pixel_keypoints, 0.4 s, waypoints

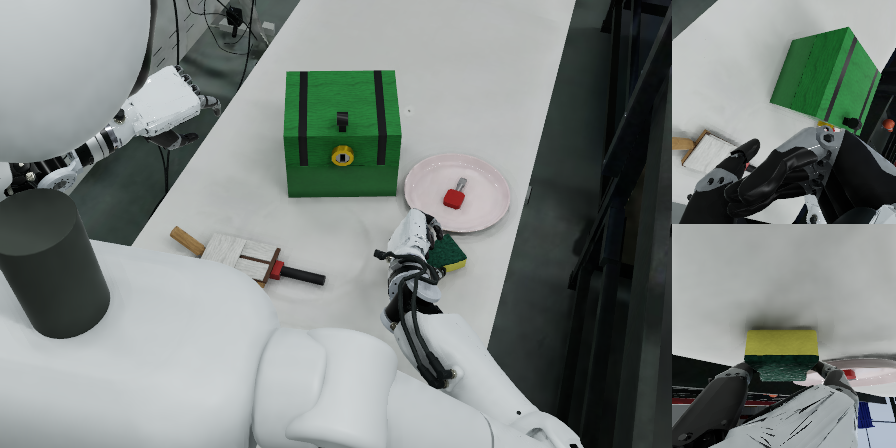R 159 57 1143, 63 20 75, -45 -69 57, 39, tips 9 99 191, 8 166 201, -6 116 148, -24 121 145, -43 126 152. L -197 -150 1057, 51 24 82, 71 -66 -25, 41, tips 36 98 188, 39 169 198, 43 120 148, 60 122 142, 74 130 132. Camera 938, 0 -63 -77

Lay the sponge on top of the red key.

R557516483608554485590519483 L312304500385329500356374501t500501500i500500500
